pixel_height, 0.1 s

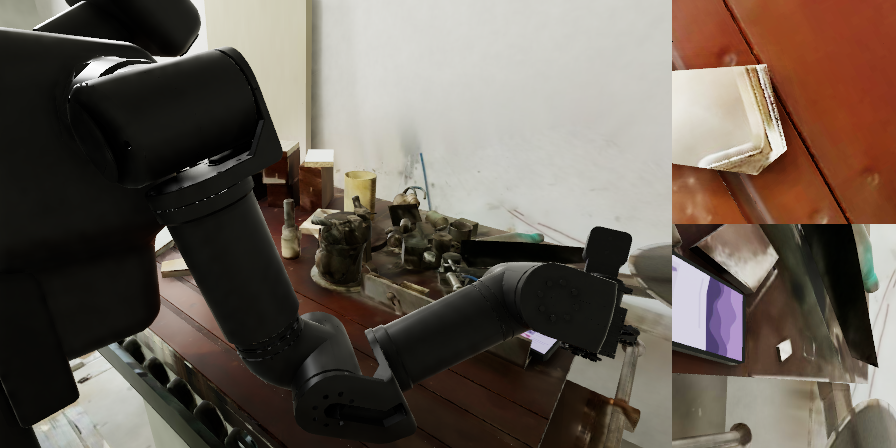R 416 426 570, 42 55 72, 85 5 -53, 95. L -331 427 849, 20 98 7, 33 0 -94, 85. Camera 478, 0 39 92, 100 0 0

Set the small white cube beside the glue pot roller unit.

R577308041500506501500 L200249052500500500501
